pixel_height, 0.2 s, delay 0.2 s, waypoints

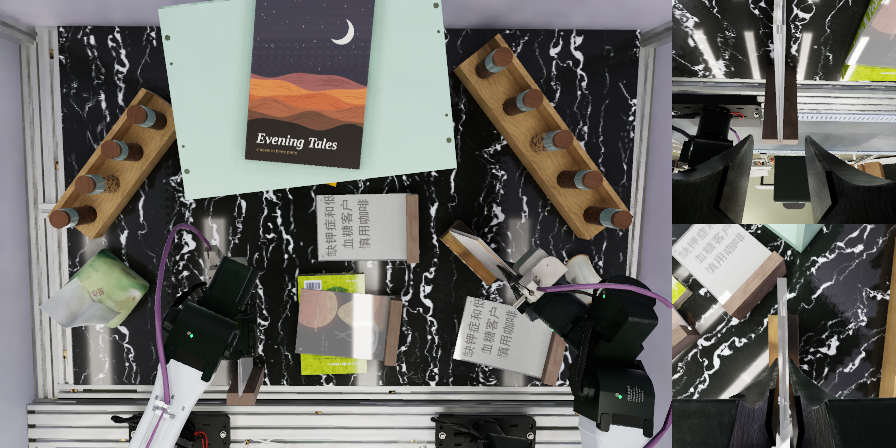R 271 803 -146, -55 64 53, 70 2 71, 7. L -166 842 -292, 1 97 -26, 100 0 2, 43. Camera 1006, 1 100 -10, 100 -1 0

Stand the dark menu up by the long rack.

R501264188500500500493 L243344114500500501499
